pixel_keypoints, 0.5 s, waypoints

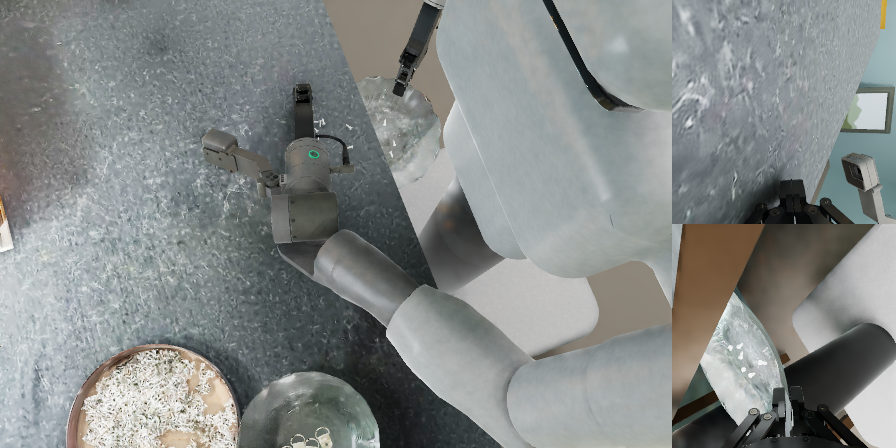R 98 -207 1064, -31 81 50, 28 -43 86, 4. L -47 -193 995, -5 -73 68, -2 -68 -74, 0. Camera 942, 0 -21 -98

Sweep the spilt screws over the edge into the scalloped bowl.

R593190500562303502564298498 L512379501506289501507306501
